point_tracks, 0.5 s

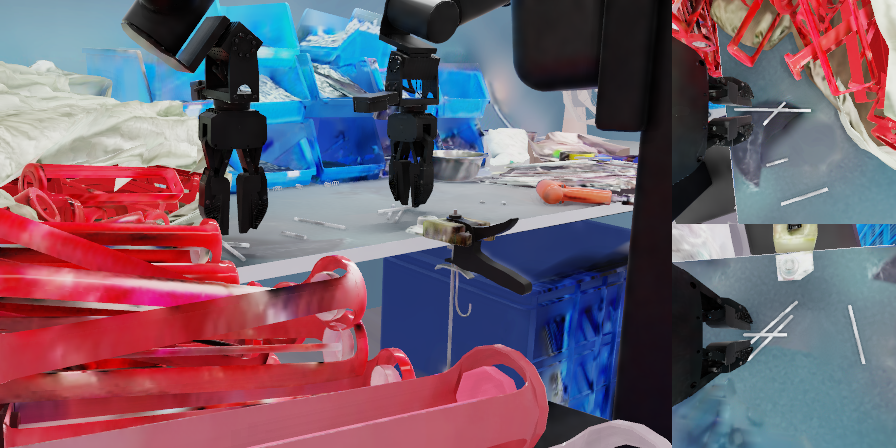R 141 -47 1275, 0 98 20, -61 -16 78, 19. L -145 1 949, -3 97 25, 88 -10 47, 18. Camera 239, 1 -98 -21
0: (411.8, 135.8, 1.250)
1: (417.4, 200.7, 1.259)
2: (403.0, 197.8, 1.290)
10: (232.6, 139.9, 0.919)
11: (246.3, 223.2, 0.958)
12: (220.7, 225.9, 0.940)

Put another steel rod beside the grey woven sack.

0: (413.0, 138.8, 1.253)
1: (414.7, 202.8, 1.269)
2: (407.5, 201.4, 1.284)
10: (232.6, 139.9, 0.919)
11: (246.7, 223.1, 0.958)
12: (220.5, 225.8, 0.940)
